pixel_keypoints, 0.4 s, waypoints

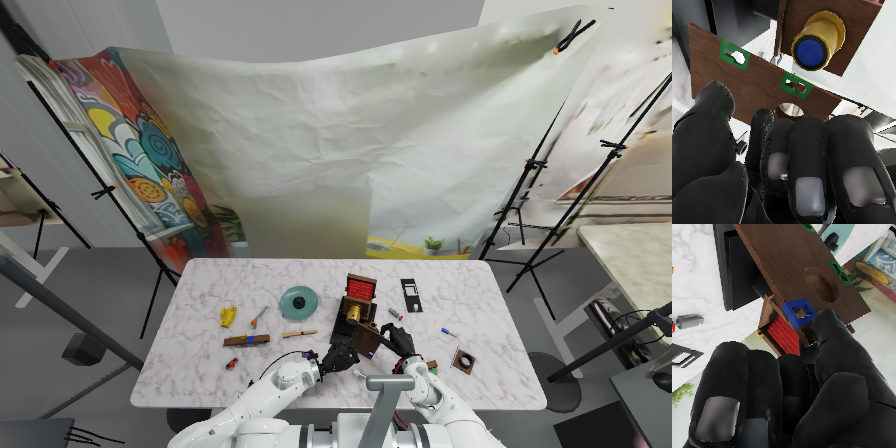R 164 412 1130, -90 -21 37, -43 54 -72, 4, tips 29 -147 200, 33 -142 182, 12 -122 113, 25 -126 115, 25 -115 98. L 36 481 1145, 25 16 96, 85 -50 -14, 30, tips -16 147 191, -5 177 195, -9 130 109, -4 127 98, 8 126 85. Camera 1320, 1 -69 -73

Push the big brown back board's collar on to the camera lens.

R560675501529663496528667504t500499500 L502701500514685501505692499t500500500i500500500
